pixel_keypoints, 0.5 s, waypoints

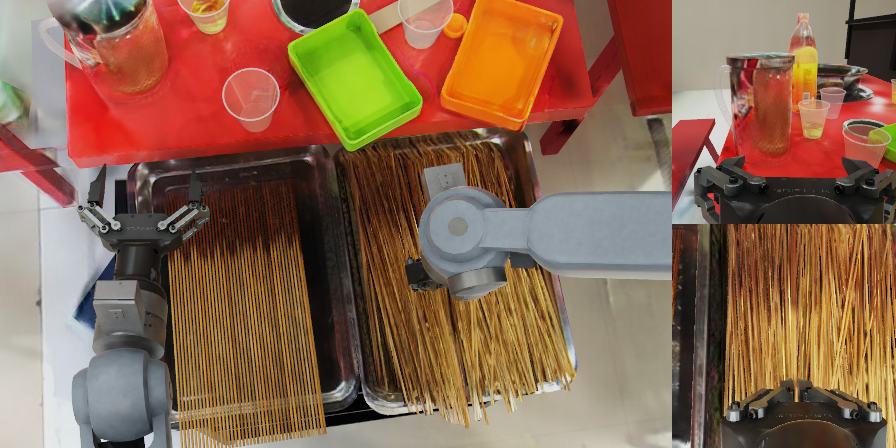R 129 78 1223, 0 24 97, 99 -17 4, 5. L -223 -72 1132, -1 -84 54, 100 0 2, 103. Camera 1287, 0 -28 -96

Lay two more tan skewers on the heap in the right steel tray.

R616566515597595514612591514
